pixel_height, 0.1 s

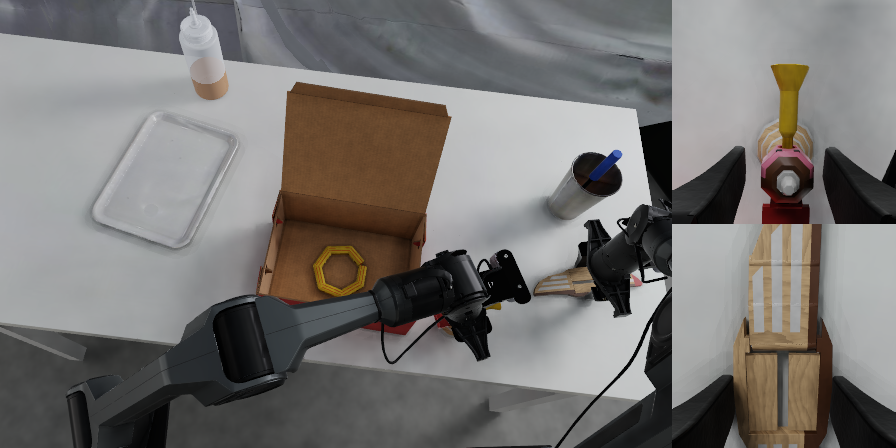R 486 837 282, 7 100 1, 10 0 -100, 53. L 241 779 208, 32 94 10, 27 0 -96, 46. Camera 851, 4 91 41, 100 -5 0

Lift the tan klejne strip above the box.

R589279016500500500491 L465311073500500500501
